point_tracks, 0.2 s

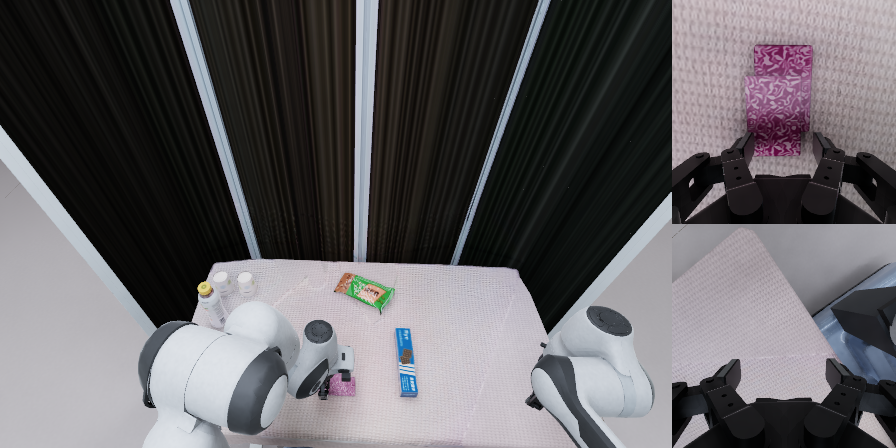R 488 398 866, 1 70 72, -60 58 -55, 81. L -33 487 1090, 2 70 71, -2 71 -70, 57. Camera 1151, -2 -70 -72
0: (557.6, 367.4, 0.779)
1: (541.7, 370.7, 0.893)
2: (530.0, 405.3, 0.838)
10: (323.1, 366.6, 1.004)
11: (324.6, 395.9, 1.063)
12: (325.6, 370.2, 1.117)

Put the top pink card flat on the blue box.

10: (317.9, 366.3, 1.005)
11: (319.0, 400.3, 1.055)
12: (321.2, 365.8, 1.127)
